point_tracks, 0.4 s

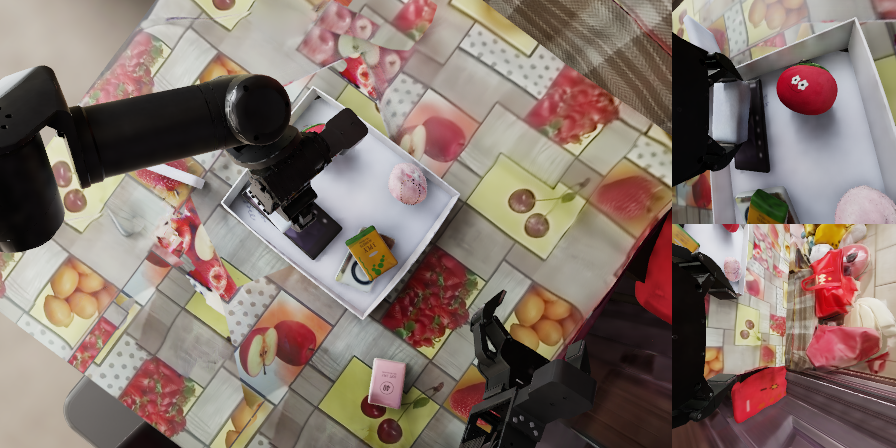R 262 110 730, 46 -68 57, 84 54 -2, 107. L -90 -36 904, -18 16 97, 66 75 -1, 84. Camera 937, 0 -2 -100
0: (514.5, 390.0, 0.663)
1: (498.8, 283.0, 0.732)
2: (583.5, 337.6, 0.729)
10: (285.7, 183.4, 0.788)
11: (300.5, 225.7, 0.904)
12: (257.2, 176.3, 0.905)

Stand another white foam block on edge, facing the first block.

10: (284.3, 181.6, 0.764)
11: (298.2, 223.2, 0.880)
12: (257.8, 177.1, 0.881)
